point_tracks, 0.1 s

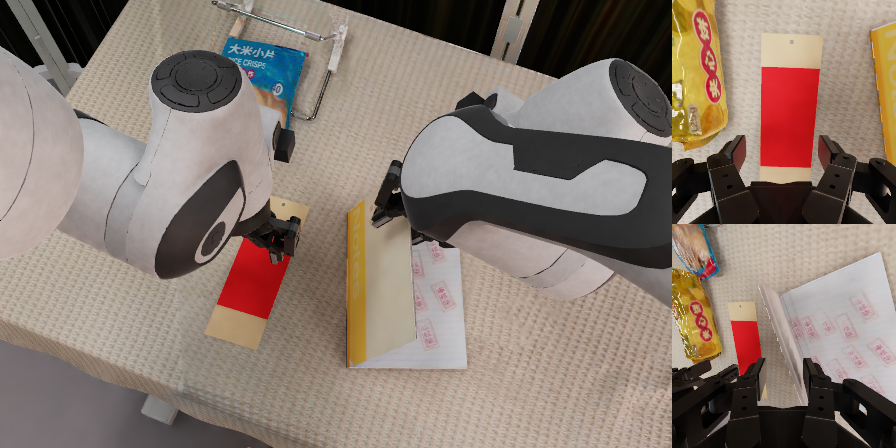R 71 1 777, -47 29 83, 82 50 28, 34. L -107 26 827, 0 42 91, 96 24 -11, 64. Camera 837, 0 -42 -91
0: (465.8, 189.8, 0.677)
1: (380.0, 212.7, 0.769)
2: (417.9, 236.8, 0.785)
10: (233.6, 200.7, 0.719)
11: (280.4, 254.2, 0.823)
12: (214.0, 237.3, 0.832)

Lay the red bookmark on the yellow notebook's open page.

0: (465.7, 189.9, 0.677)
1: (380.1, 212.7, 0.769)
2: (417.8, 236.8, 0.785)
10: (240.6, 208.4, 0.742)
11: (285.4, 261.3, 0.845)
12: (221.4, 243.5, 0.855)
